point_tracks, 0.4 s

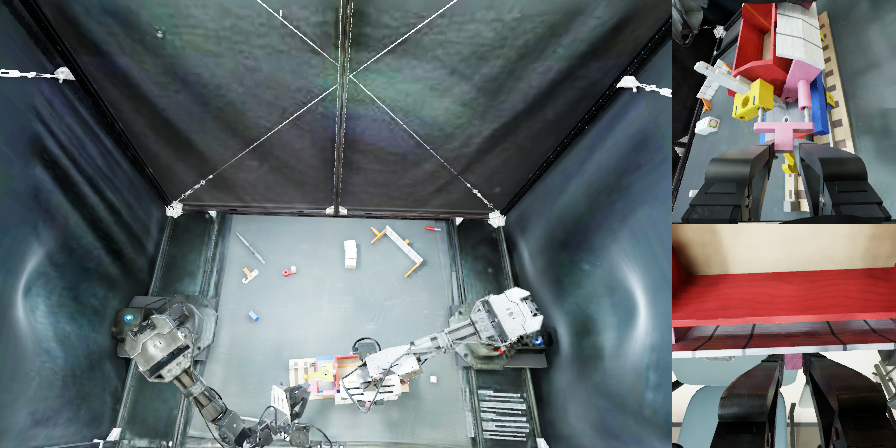R 85 481 1002, -1 70 72, 100 -3 5, 11. L -80 454 1029, 64 -23 73, 4 96 27, 15. Camera 1235, 2 -45 -89
0: (371.3, 386.6, 0.917)
1: (361.9, 404.4, 1.002)
2: (373.6, 403.7, 1.003)
10: (273.5, 416.0, 0.941)
11: (307.3, 394.9, 1.034)
12: (306.6, 384.2, 1.024)

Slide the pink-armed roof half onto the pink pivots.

0: (371.4, 386.6, 0.917)
1: (364.2, 404.2, 1.002)
2: (371.6, 403.8, 1.003)
10: (276.9, 415.5, 0.944)
11: (310.4, 392.2, 1.034)
12: (310.0, 386.1, 1.028)
